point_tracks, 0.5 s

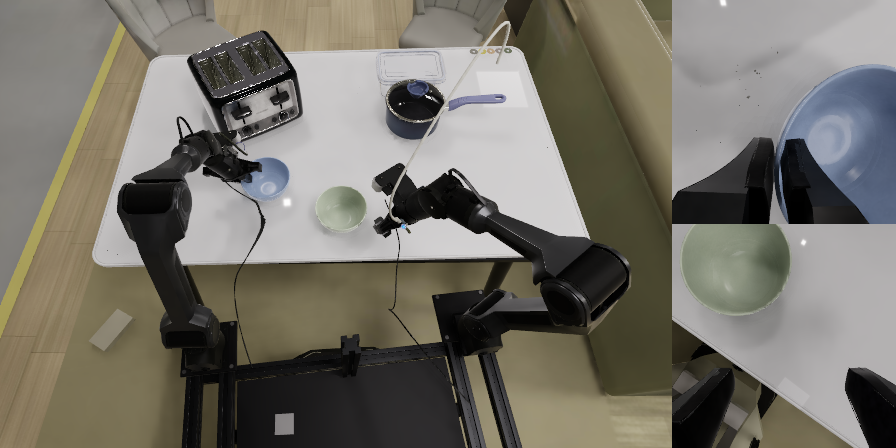R 136 -18 883, -22 15 96, 81 -53 27, 81. L -248 -123 1046, 23 21 95, 97 -5 -22, 4. Camera 910, -2 -47 -88
0: (418.0, 205.5, 0.767)
1: (378.5, 227.8, 0.870)
2: (412.5, 204.6, 0.896)
10: (221.5, 162.3, 0.932)
11: (248.1, 178.2, 1.044)
12: (240.0, 178.8, 1.049)

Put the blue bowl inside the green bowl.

0: (417.0, 205.6, 0.771)
1: (378.0, 228.1, 0.873)
2: (412.1, 204.7, 0.900)
10: (220.5, 159.9, 0.924)
11: (246.8, 176.4, 1.036)
12: (239.9, 177.0, 1.040)
